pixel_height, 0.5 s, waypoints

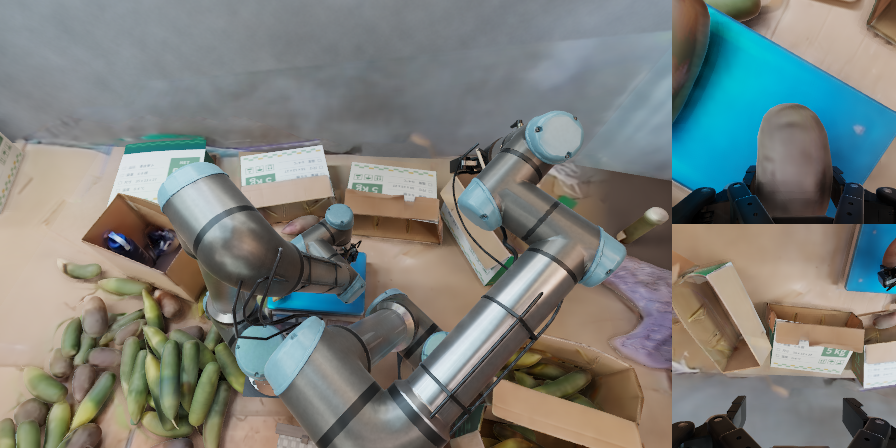R 320 643 525, 1 86 50, -100 0 2, 88. L -6 1102 475, -3 100 -8, 91 7 42, 66. Camera 1272, -1 86 51, 100 1 0

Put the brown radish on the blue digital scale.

L332289162499554501459
